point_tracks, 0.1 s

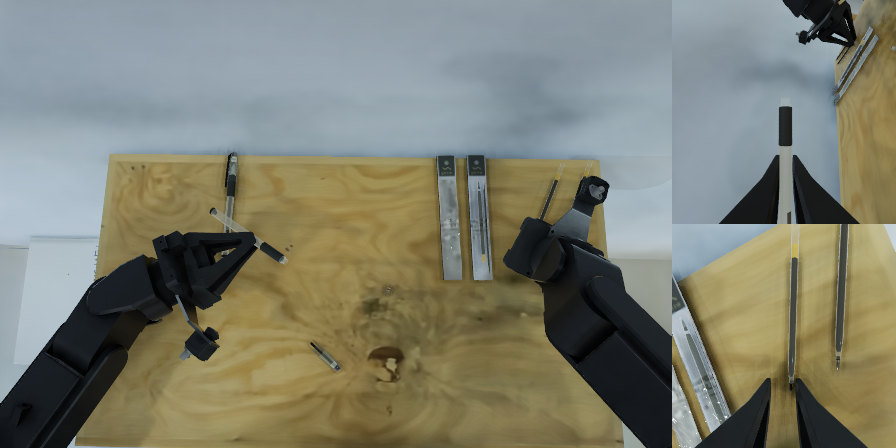R 260 24 825, 0 -20 98, 90 42 8, 19. L -104 22 729, 90 -44 -3, 22 38 90, 10. Camera 826, -1 -23 -97
0: (563.9, 266.0, 0.708)
1: (518.7, 235.9, 0.824)
2: (544.6, 248.1, 0.827)
10: (156.2, 287.7, 0.732)
11: (251.5, 247.5, 0.742)
12: (242.7, 238.6, 0.715)

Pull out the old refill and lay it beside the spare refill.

0: (566.7, 266.0, 0.707)
1: (521.3, 235.6, 0.823)
2: (548.8, 248.9, 0.826)
10: (155.4, 287.1, 0.730)
11: (249.4, 245.1, 0.735)
12: (243.4, 239.1, 0.717)
